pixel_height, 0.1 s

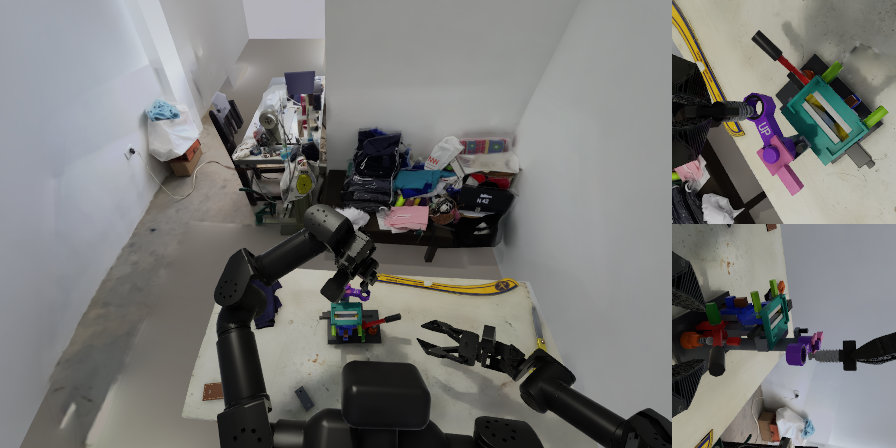R 275 1014 392, -87 28 42, 44 1 90, 43. L 103 884 512, 20 95 25, -76 -1 65, 10. Camera 1182, 1 77 63, 100 -1 0

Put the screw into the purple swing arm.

R421333168500500500501 L367279294499500500490
